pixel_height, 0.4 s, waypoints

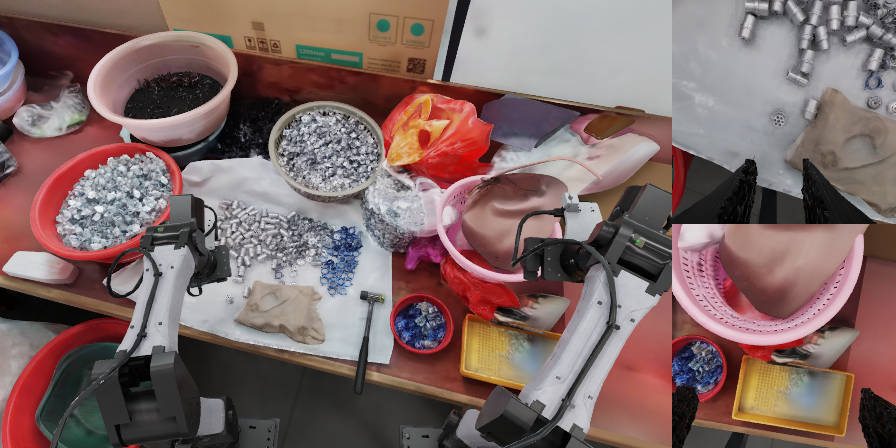R 376 628 333, 6 89 45, 100 -3 -9, 94. L -256 797 390, 0 97 24, 98 -5 20, 29. Camera 947, 0 84 55, 100 0 0

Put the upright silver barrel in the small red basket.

R555264322500493503500 L223284076488489500499
